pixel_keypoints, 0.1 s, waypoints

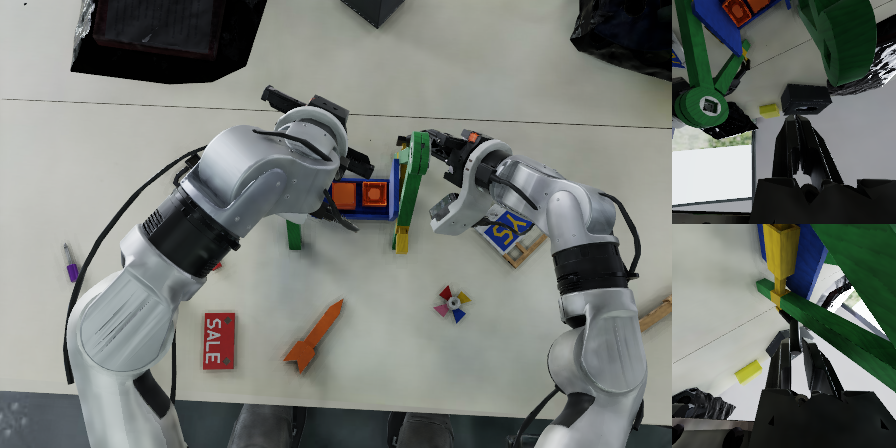R 114 -105 772, -54 -43 73, -77 -9 -63, 11. L -8 -113 656, 15 -43 89, -90 -42 -5, 0. Camera 834, 0 -24 -97

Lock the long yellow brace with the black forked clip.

R664426499598373494587369503 L470393499483331500500343500
